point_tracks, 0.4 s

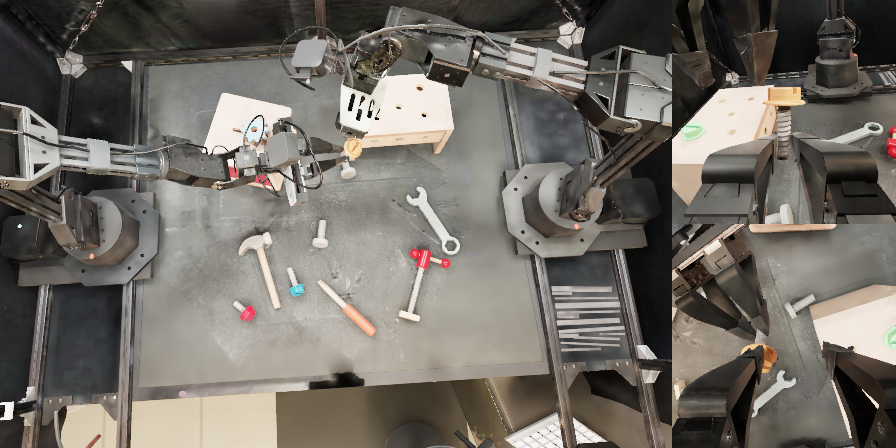R 24 -175 753, -24 27 93, 22 -92 32, 44. L 8 -126 799, 95 -17 26, 20 98 -9, 8. Camera 931, 0 -23 -97
0: (372.0, 81.2, 0.641)
1: (345.8, 137.4, 0.743)
2: (353.7, 105.7, 0.763)
10: (274.9, 163.3, 0.768)
11: (341.8, 161.9, 0.797)
12: (338.6, 146.9, 0.800)

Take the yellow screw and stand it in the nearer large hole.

0: (368.9, 90.7, 0.623)
1: (339.6, 148.0, 0.721)
2: (346.4, 115.7, 0.744)
10: (262.7, 163.4, 0.779)
11: (329.7, 153.8, 0.790)
12: (326.9, 143.7, 0.795)
